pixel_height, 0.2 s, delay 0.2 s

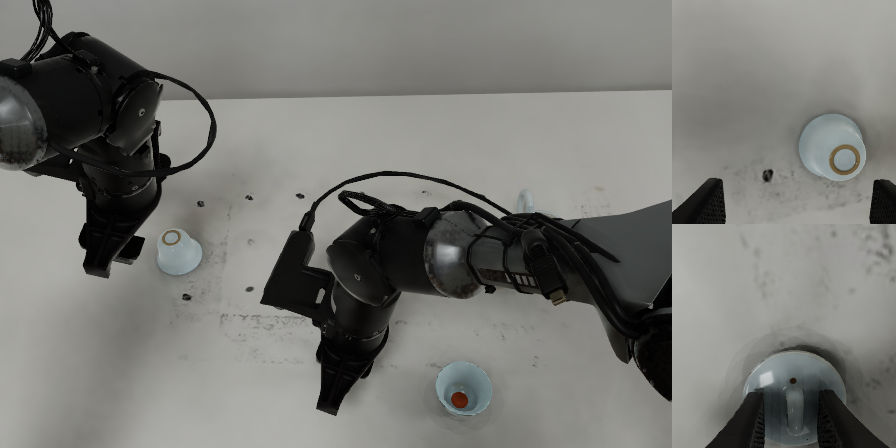R 0 610 258, -11 99 3, 32 1 95, 23. L -220 505 360, -22 97 15, 16 -11 98, 63. Camera 636, -1 81 58, 100 2 0

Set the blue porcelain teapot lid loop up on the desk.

R368333063498506499509 L132225132500500500501
